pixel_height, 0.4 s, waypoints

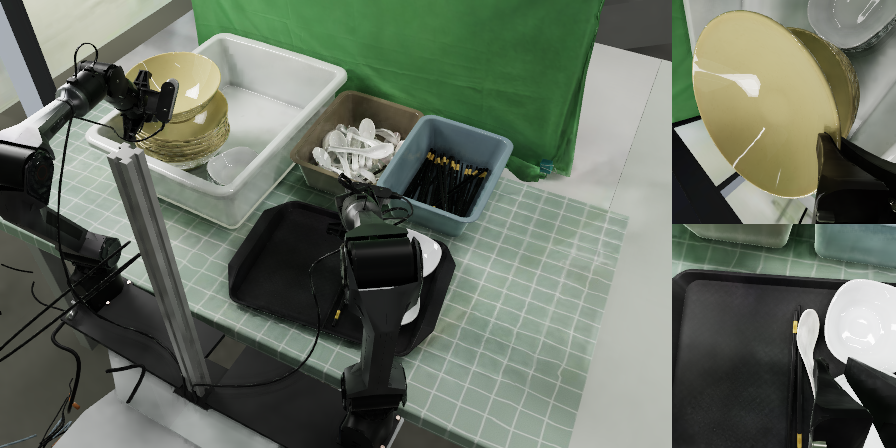R 64 921 810, 12 91 40, 96 0 -28, 26. L -384 803 1070, 14 80 58, -20 60 -78, 3. Camera 1009, 0 73 69, 100 0 0

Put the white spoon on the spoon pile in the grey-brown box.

R364246085503498499499 L153116207500500500497
